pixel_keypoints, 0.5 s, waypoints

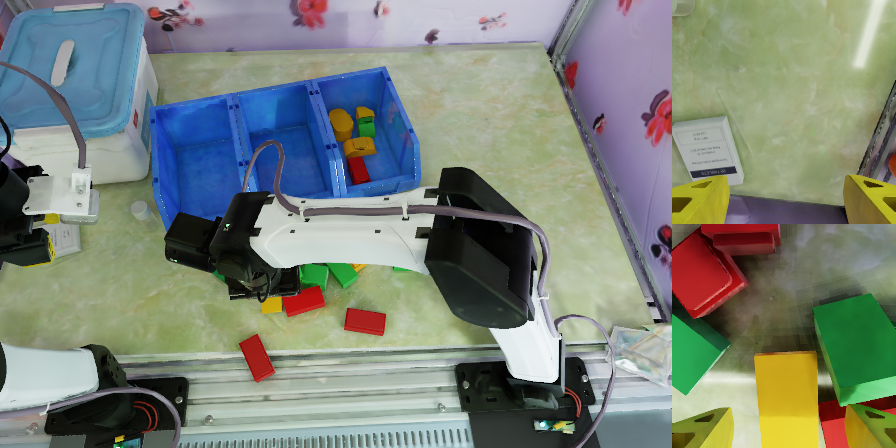R -107 93 700, -3 28 96, 99 -9 5, 47. L -400 17 610, 0 51 86, 21 84 -49, 51. Camera 707, 0 -50 -87

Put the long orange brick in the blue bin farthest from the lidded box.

R423558531412587524456579524 L157444500212550502217489498
